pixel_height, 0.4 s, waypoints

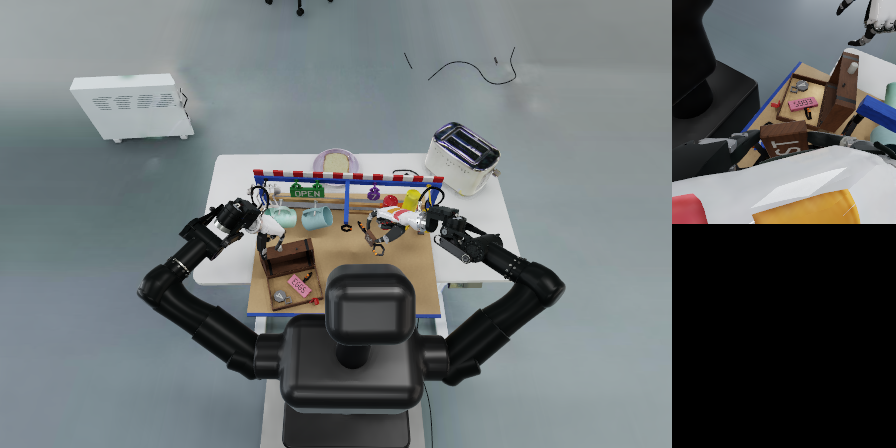R 112 981 540, -71 59 -38, -51 -7 86, 38, tips -45 115 189, -51 179 199, -51 123 149, -71 125 142, -93 128 136. L -204 1051 514, 3 81 -59, 41 53 74, 60, tips -1 124 173, 2 205 183, 17 140 131, 32 150 122, 53 158 115. Camera 1299, 0 86 51, 100 0 0

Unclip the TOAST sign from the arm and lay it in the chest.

R376246327512467496462t500499500i500500500 L280256257478484478504t500501500i500500500l500500500
